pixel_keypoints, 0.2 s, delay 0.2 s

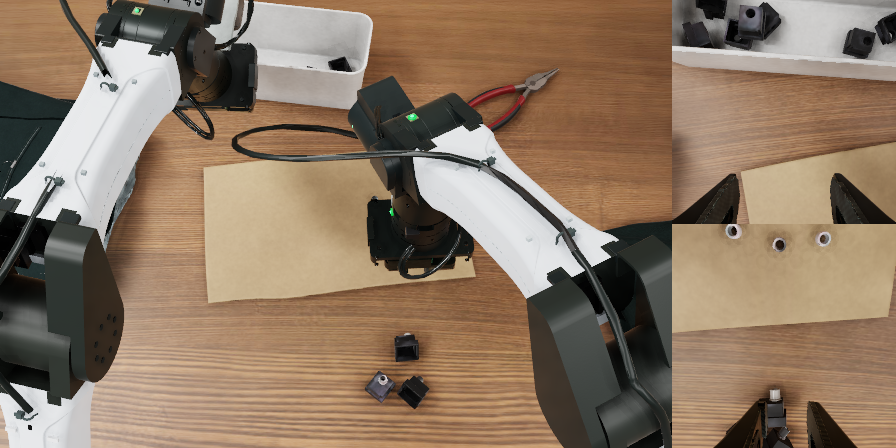R 87 43 881, 4 46 89, 100 -5 -2, 22. L -126 -154 917, 9 -1 100, 99 4 -9, 45. Camera 910, -2 -42 -91

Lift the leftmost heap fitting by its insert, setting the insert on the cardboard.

R567557422540616438584632431 L373264420422325431367336426
